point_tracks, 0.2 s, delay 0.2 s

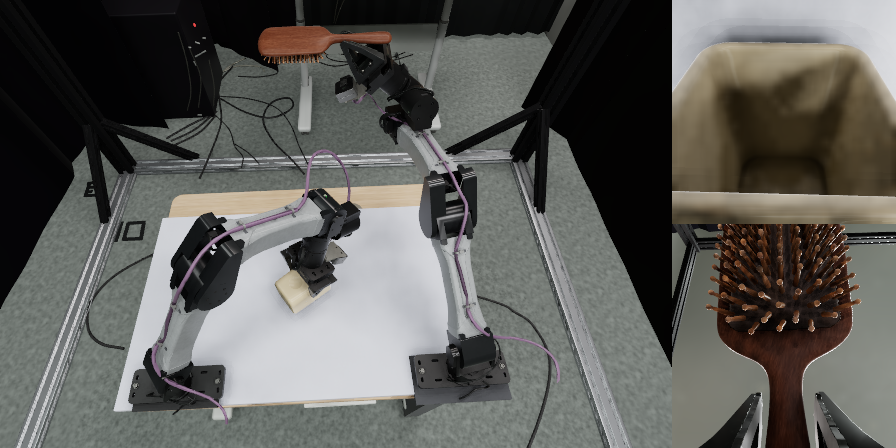R 20 -338 680, -76 -34 -55, 2 84 -54, 26. L -76 135 879, -22 67 71, 62 66 -42, 80. Camera 887, -1 -53 -85
0: (390.9, 78.0, 0.746)
1: (346.6, 35.0, 0.693)
2: (347.5, 49.3, 0.668)
10: (313.3, 249.5, 0.794)
11: (316.8, 295.7, 0.858)
12: (292.5, 265.7, 0.900)

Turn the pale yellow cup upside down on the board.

0: (390.9, 78.0, 0.746)
1: (346.8, 39.0, 0.686)
2: (347.2, 45.1, 0.675)
10: (309.1, 251.0, 0.798)
11: (316.5, 297.6, 0.862)
12: (288.8, 265.8, 0.908)
